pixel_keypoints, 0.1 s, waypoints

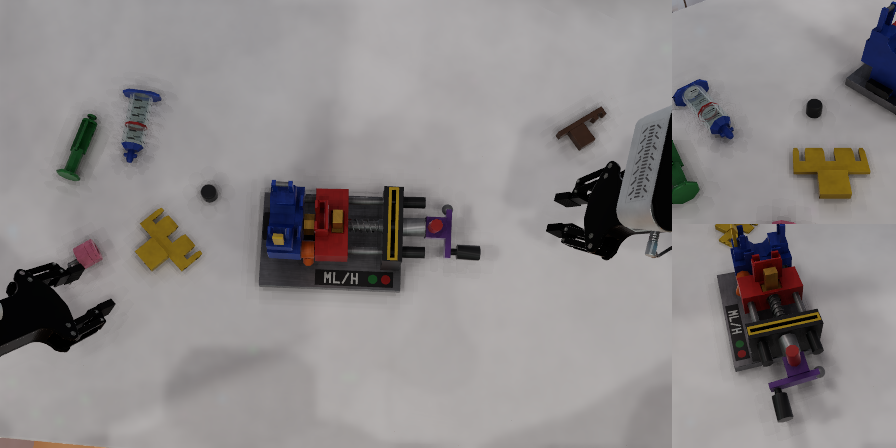R 226 -9 840, -47 7 88, 30 -93 23, 26. L -257 70 874, 48 -23 85, 68 71 -19, 43. Camera 917, 0 -25 -97

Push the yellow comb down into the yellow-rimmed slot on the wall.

R825471500722521499734452501 L182629506295608504254537505
